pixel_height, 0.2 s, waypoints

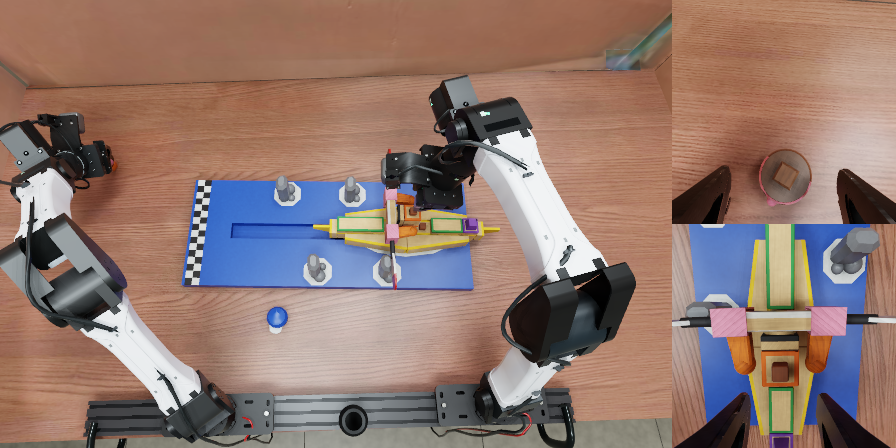R 146 710 320, -25 97 2, 1 -2 100, 39. L -526 831 481, -9 71 69, 99 0 13, 62. Camera 909, 0 93 36, 100 0 0

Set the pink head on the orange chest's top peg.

R419198199501499501501 L094155073499501500501
